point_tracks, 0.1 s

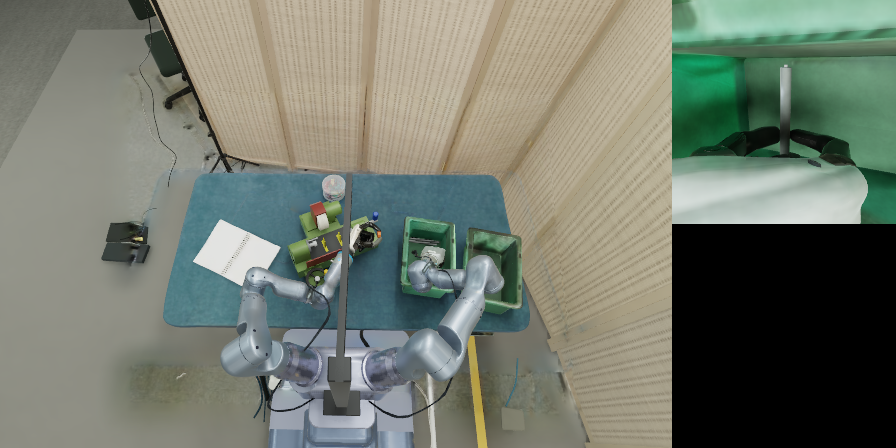R 344 170 1423, -3 74 67, 16 -66 73, 9, tips 1 107 98, -20 121 130, -26 79 87, -42 75 79, -59 69 78. L 155 40 1312, 99 -12 4, -13 -87 48, 22, tips 1 94 114, 21 119 144, 30 69 105, 44 68 91, 58 62 77. Camera 1407, -2 -48 -88
0: (432.9, 246.7, 1.343)
1: (426.5, 271.6, 1.413)
2: (426.4, 265.9, 1.434)
3: (0.001, 0.107, 0.098)
4: (-0.020, 0.121, 0.130)
5: (-0.026, 0.079, 0.087)
6: (-0.042, 0.075, 0.079)
7: (-0.059, 0.069, 0.078)
10: (346.2, 239.4, 1.307)
11: (379.0, 230.0, 1.322)
12: (381.2, 240.6, 1.302)
13: (0.001, 0.094, 0.114)
14: (0.021, 0.119, 0.144)
15: (0.030, 0.069, 0.105)
16: (0.044, 0.068, 0.091)
17: (0.058, 0.062, 0.077)

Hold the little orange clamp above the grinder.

0: (431.3, 250.0, 1.360)
1: (425.0, 273.8, 1.432)
2: (424.9, 269.9, 1.447)
3: (0.001, 0.107, 0.099)
10: (346.2, 239.4, 1.307)
11: (379.5, 232.8, 1.317)
12: (380.6, 237.8, 1.307)
